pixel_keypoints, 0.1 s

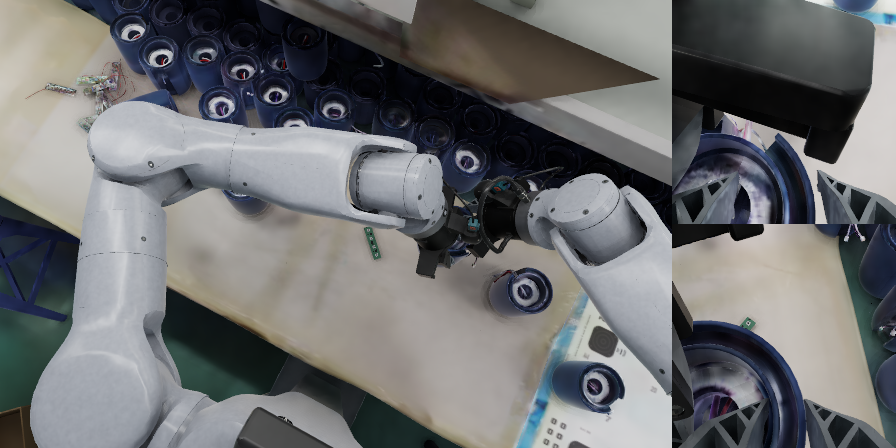R 212 -16 793, -40 -7 91, 60 -77 21, 16. L 189 42 780, 48 35 80, -29 93 -23, 38. Camera 1008, 0 -25 -97

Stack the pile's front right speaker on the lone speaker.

R679489499623490502629476497 L589501501609566500617513502
